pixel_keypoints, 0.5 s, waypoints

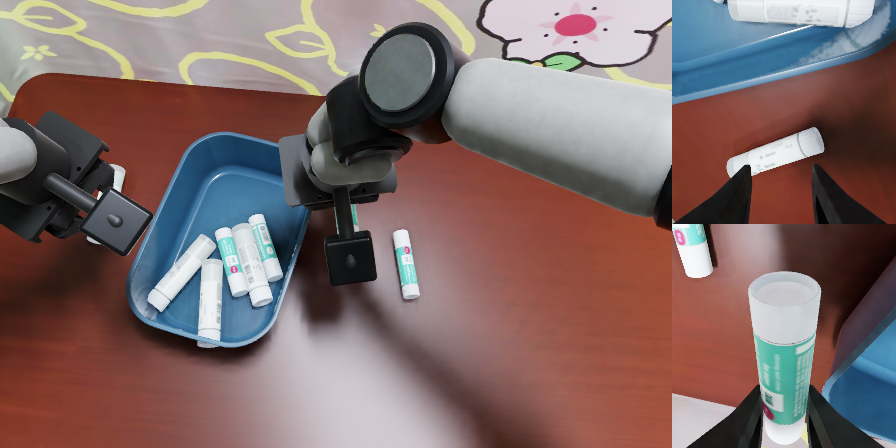R 6 -41 574, 6 15 99, -99 14 4, 22. L -242 -18 536, 9 28 96, -52 83 -20, 31. Camera 601, 5 -41 -91

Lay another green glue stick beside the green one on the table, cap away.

R638462507623496508592500503 L319441480357555470398519459
